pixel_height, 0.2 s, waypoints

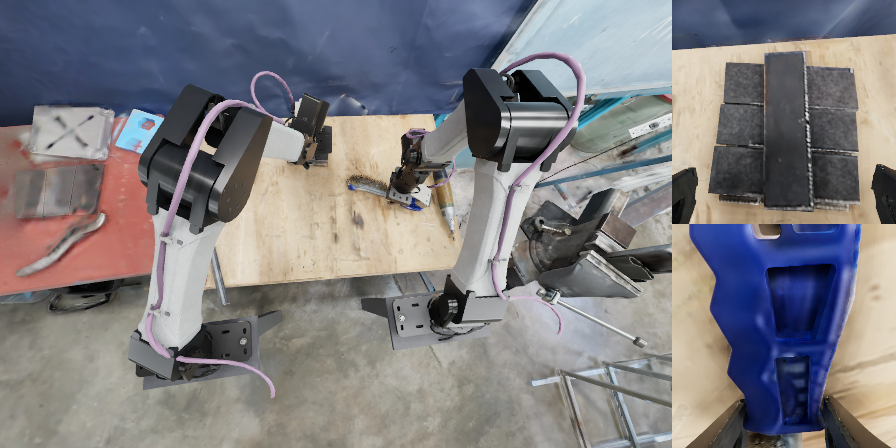R 220 724 301, -8 100 2, -28 -1 -96, 38. L -49 627 433, -3 77 64, 100 1 3, 90. Camera 741, 6 96 27, 100 -6 0

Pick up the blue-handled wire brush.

R392196016500500500527
